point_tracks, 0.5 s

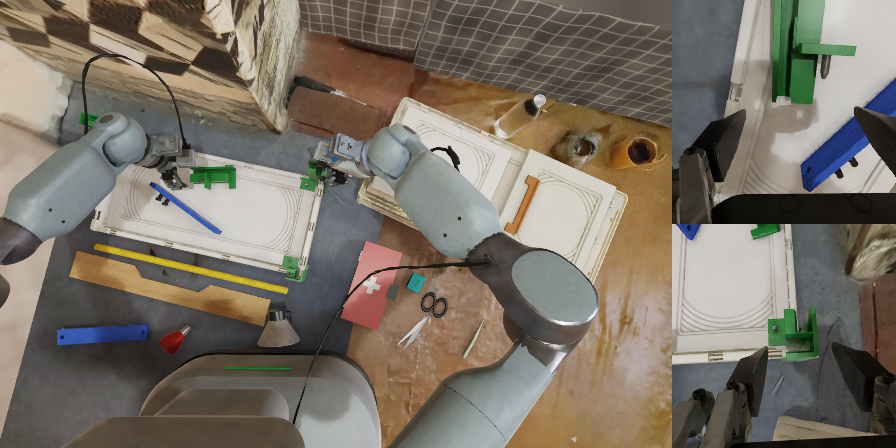R -33 -140 943, -47 -4 88, 22 -97 8, 53. L -424 -149 1058, 6 8 99, 10 99 -9, 85. Camera 1137, -2 -9 -100
0: (346.4, 163.2, 0.838)
1: (319.7, 182.3, 0.941)
2: (326.0, 154.4, 0.946)
10: (164.1, 160.6, 0.939)
11: (187.3, 189.5, 1.054)
12: (184.8, 153.1, 1.063)

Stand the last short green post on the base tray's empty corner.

0: (346.4, 163.3, 0.838)
1: (319.7, 182.4, 0.941)
2: (326.1, 154.4, 0.946)
10: (167.3, 159.9, 0.938)
11: (186.1, 189.1, 1.053)
12: (186.3, 152.4, 1.062)
